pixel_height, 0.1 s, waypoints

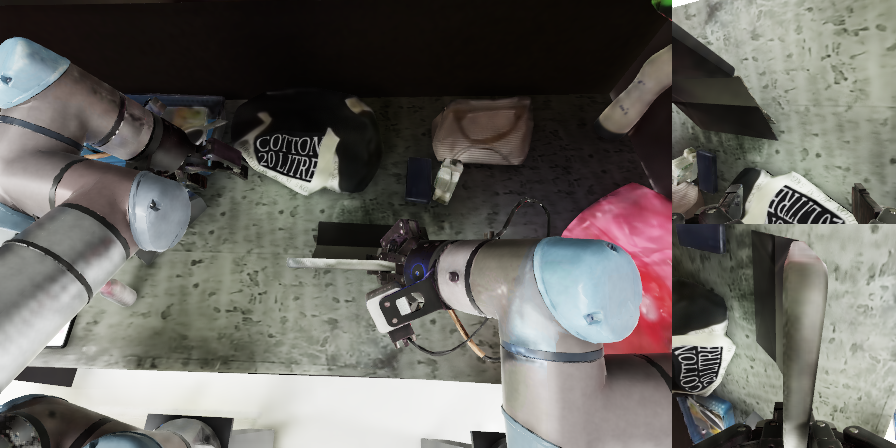R 52 510 206, -45 80 39, -4 42 -91, 16. L -202 519 373, 43 88 20, -90 42 9, 87. Camera 774, -1 88 48, 100 2 0

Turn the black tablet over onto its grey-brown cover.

R375272223456499503484 L268193178488503484500
